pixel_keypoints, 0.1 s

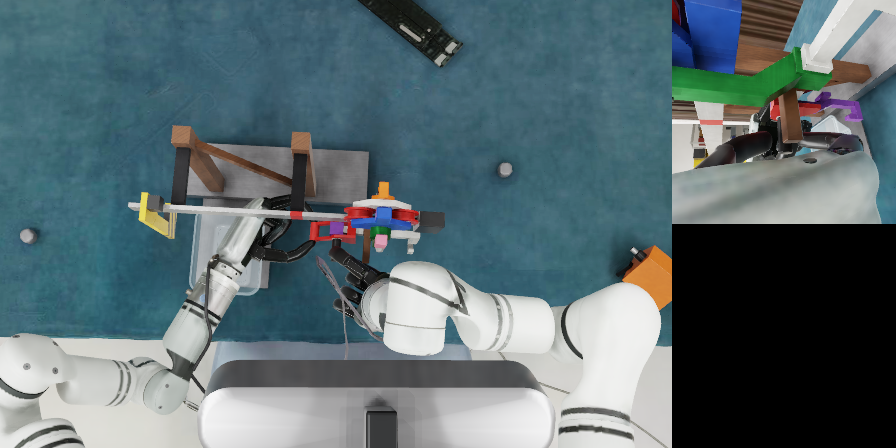R 1 42 933, -61 -67 42, 31 29 91, 22, tips 2 104 108, -9 123 136, -14 82 80, -29 82 69, -48 84 66. L -35 12 967, 100 4 -5, 5 -97 23, 26, tips -5 97 111, 14 119 137, 14 82 75, 29 81 63, 47 85 58. Camera 1135, 0 -19 -98

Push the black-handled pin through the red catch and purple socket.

R557640499495541495507553503t500500499i500499500m500500500 L395508500477497498475527502t500500500i500500500
